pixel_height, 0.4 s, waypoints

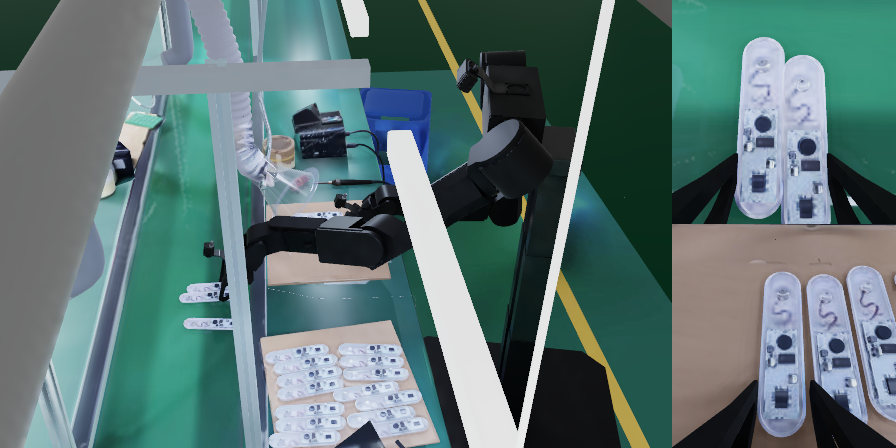R 15 1200 1677, -69 72 -5, -8 -1 100, 39. L -280 1223 1503, -56 83 -5, -11 -1 99, 66. Camera 1213, 0 56 83, 100 0 0

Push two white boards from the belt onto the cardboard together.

R346224041501504501512 L223282012500500501488
